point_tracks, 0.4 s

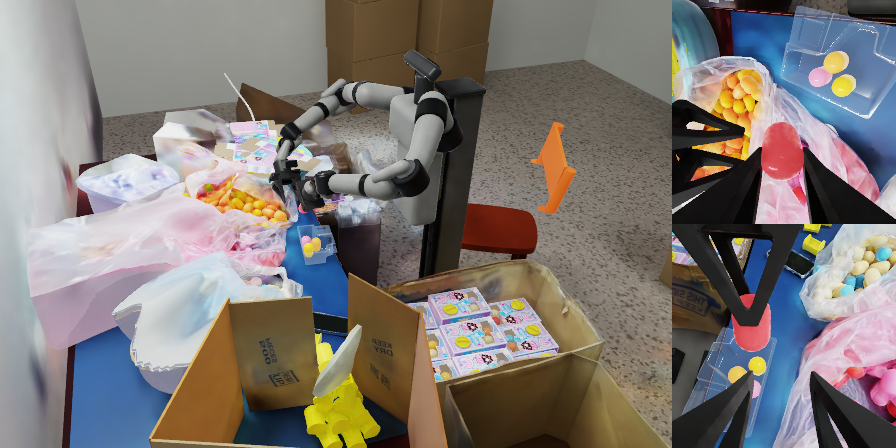R -152 -85 2038, 27 93 -24, -92 17 -35, 43. L -101 -62 1993, -24 39 89, 35 89 -29, 31. Camera 1296, 0 -83 -56
0: (282.0, 166.2, 2.066)
1: (299.6, 197.2, 2.049)
2: (281.8, 200.1, 2.026)
10: (312.7, 189.3, 1.886)
11: (307.9, 212.2, 1.986)
12: (302.7, 198.5, 2.001)

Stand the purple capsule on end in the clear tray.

0: (272.2, 162.9, 2.062)
1: (285.3, 196.8, 2.059)
2: (267.1, 197.9, 2.036)
10: (312.2, 188.6, 1.895)
11: (307.7, 211.5, 1.994)
12: (303.2, 199.5, 2.009)
